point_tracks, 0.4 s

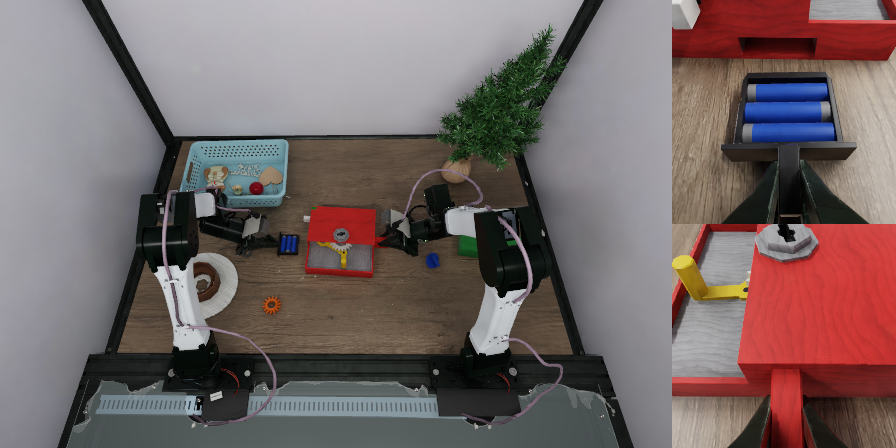R 126 47 1032, -82 25 52, 8 -85 52, 14. L -178 53 1069, 85 31 43, -5 85 -52, 10. Camera 952, -2 -52 -85
0: (424.1, 230.9, 0.969)
1: (382.5, 247.0, 1.023)
2: (382.7, 236.0, 1.041)
10: (231.0, 230.2, 1.018)
11: (271.7, 247.7, 1.061)
12: (273.1, 238.4, 1.077)

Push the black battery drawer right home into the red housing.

0: (420.7, 231.4, 0.969)
1: (379.3, 245.7, 1.025)
2: (379.3, 239.2, 1.036)
10: (225.6, 229.6, 1.023)
11: (267.0, 246.3, 1.063)
12: (268.4, 238.3, 1.076)
